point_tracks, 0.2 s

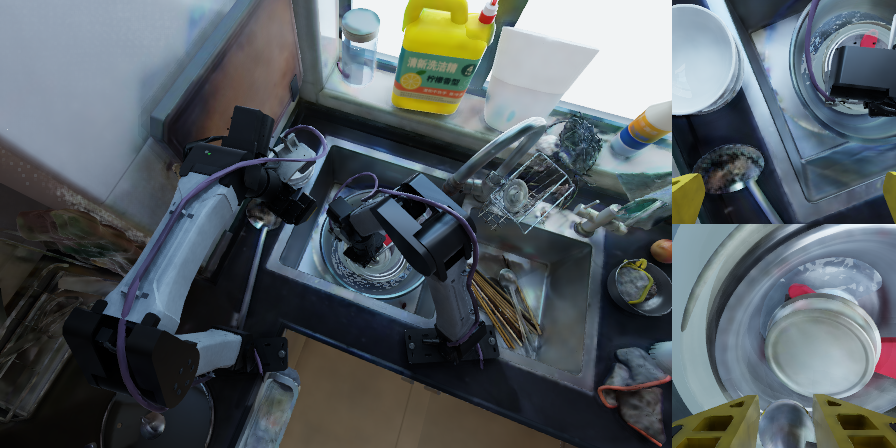R 88 87 915, 17 37 91, 63 -75 18, 27. L -97 -64 668, 29 6 95, 74 62 -26, 94. Camera 969, -1 -37 -93
0: (363.3, 241.3, 0.805)
1: (362.2, 261.4, 0.910)
2: (372.5, 248.5, 0.919)
10: (258.3, 182.7, 0.553)
11: (308.7, 209.8, 0.653)
12: (269.5, 177.0, 0.683)

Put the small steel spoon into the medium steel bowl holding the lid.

0: (361.1, 241.3, 0.819)
1: (359.8, 260.3, 0.926)
2: (369.2, 248.6, 0.934)
10: (258.3, 182.6, 0.553)
11: (308.7, 209.8, 0.653)
12: (269.6, 177.1, 0.683)
